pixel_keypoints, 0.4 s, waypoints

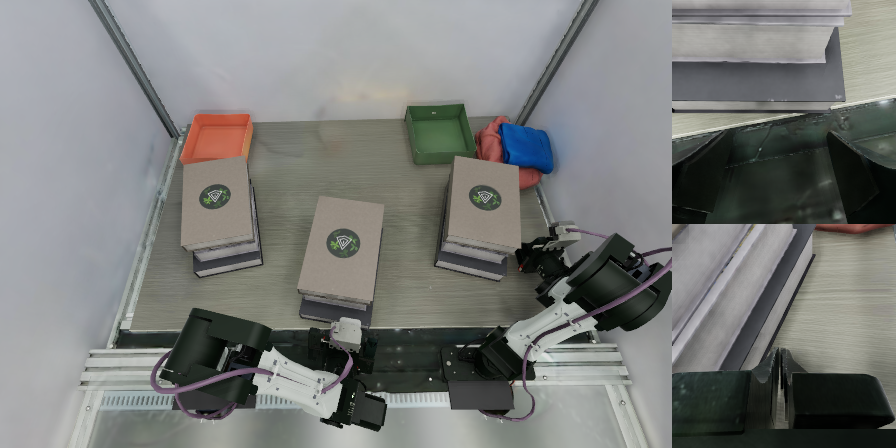R 478 54 908, -18 -68 71, 98 -5 20, 0. L 20 262 797, 17 -55 81, 98 14 -11, 92. Camera 853, -2 -50 -87

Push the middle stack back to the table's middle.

R707584500675531499684530501 L503729509536663501489651507
